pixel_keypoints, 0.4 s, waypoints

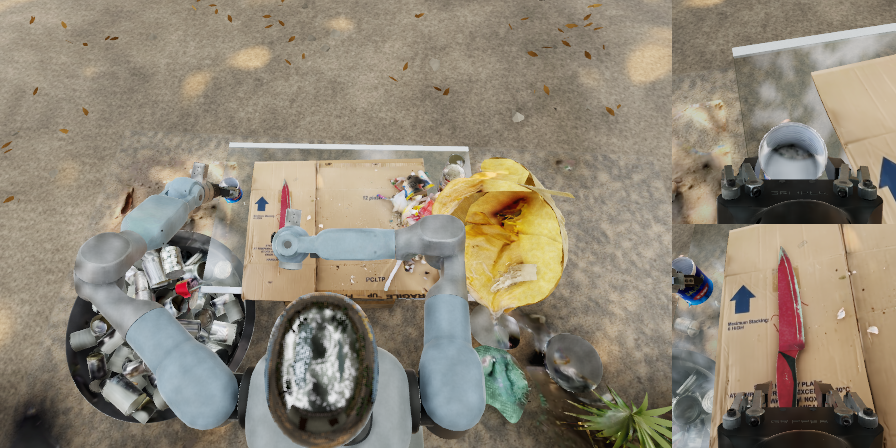R -161 47 1256, -19 -1 98, 98 11 19, 46. L -374 -125 1401, 18 -14 98, 96 23 -14, 67. Camera 1692, -2 -44 -90

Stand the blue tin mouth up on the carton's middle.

R452525500441521501459524499 L377439460400440465388435461
